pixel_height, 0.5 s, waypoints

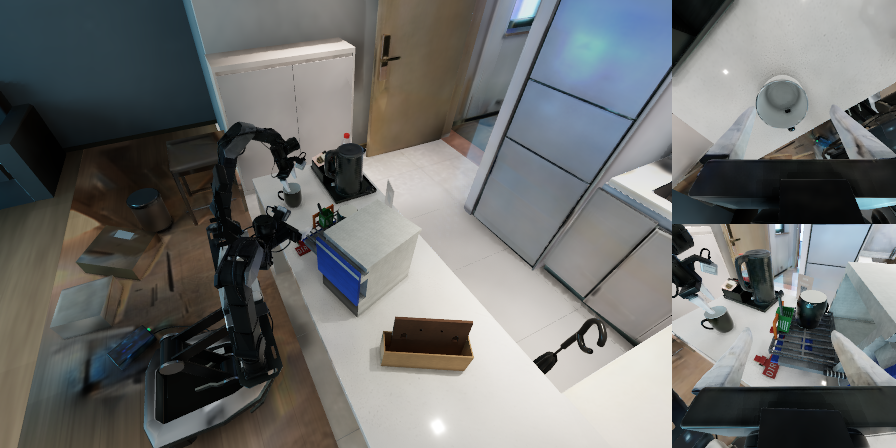R -135 803 827, 58 18 79, 80 0 -59, 101. L -215 913 1209, 26 96 -6, -20 0 -98, 101. Camera 1055, 0 70 71, 100 0 0

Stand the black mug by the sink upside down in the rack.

R300222252500500500501 L289182131501497500500
